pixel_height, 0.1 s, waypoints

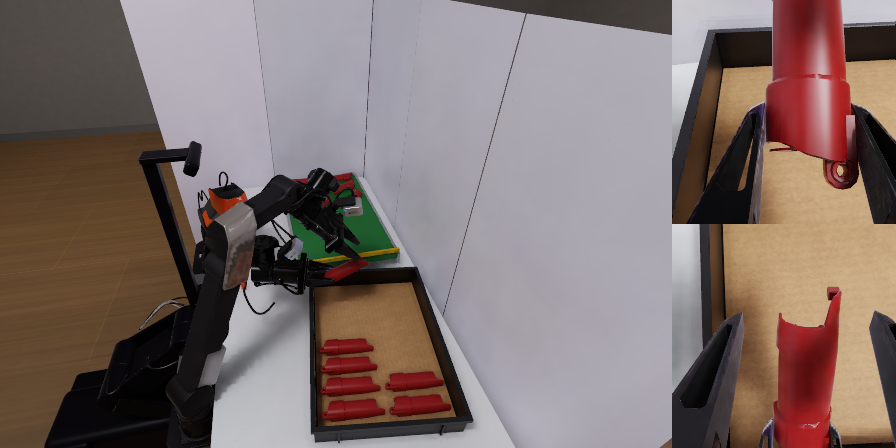R 50 564 663, 73 69 0, 0 0 -100, 57. L -14 648 660, 100 7 -1, -1 -1 -100, 40. Camera 781, 0 59 81, 100 0 0

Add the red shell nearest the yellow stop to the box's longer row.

R356249217501500499501 L331274134499499499460
